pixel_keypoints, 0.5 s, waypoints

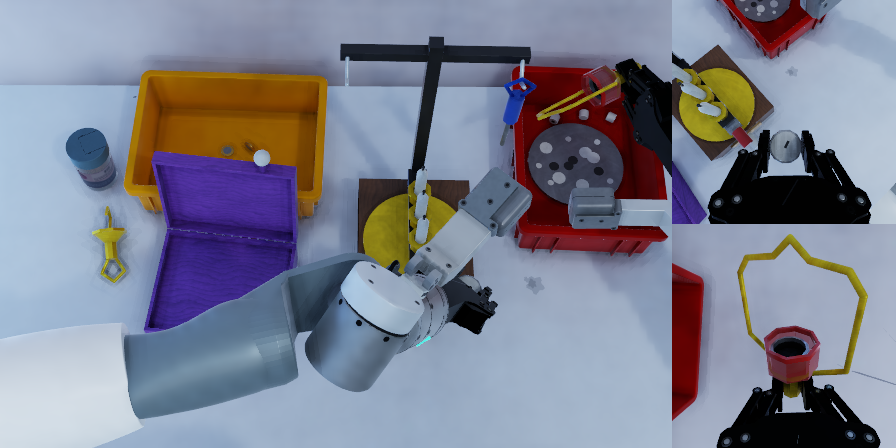R 325 -166 1027, -33 -80 50, -14 -48 -87, 17. L 130 61 910, 42 -5 90, 73 62 -30, 29. Camera 1056, 0 -44 -90

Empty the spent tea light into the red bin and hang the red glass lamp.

R845397497797275486785275507 L590615500648613501614571499
